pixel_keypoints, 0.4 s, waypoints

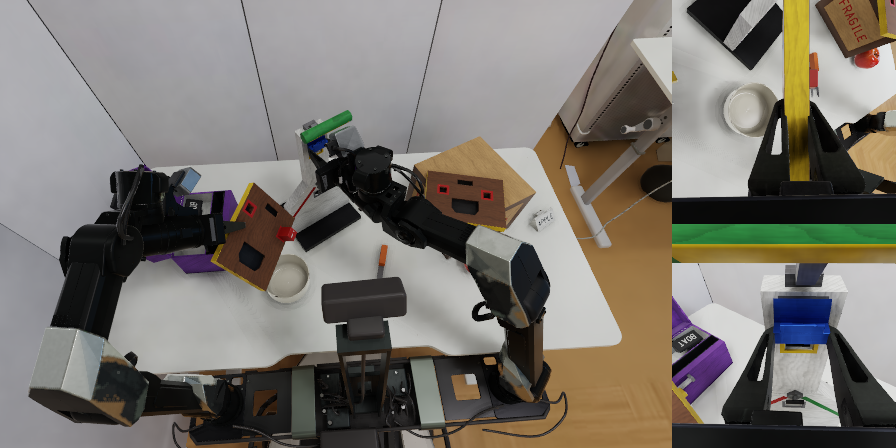R -30 -149 702, -57 -64 52, 82 -50 28, 40. L -184 3 654, 60 -10 80, 80 -5 -60, 16. Camera 829, -2 -52 -86

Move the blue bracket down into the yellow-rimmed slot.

R529460500489409506496402490 L340514504405502511398503496
